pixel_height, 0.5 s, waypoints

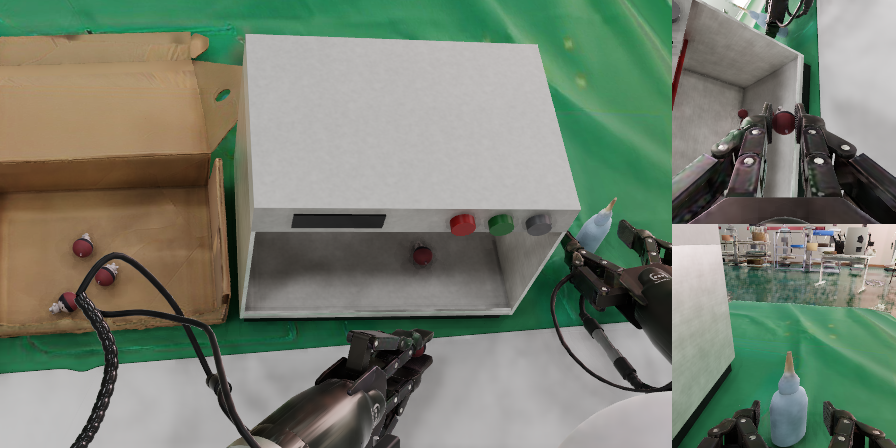R 415 846 559, -23 45 86, 96 0 26, 66. L 184 769 369, 59 44 68, 12 78 -61, 19. Camera 886, 12 83 54, 99 -14 0

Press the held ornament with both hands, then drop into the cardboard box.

R619263064500499500499 L415351117500500500487
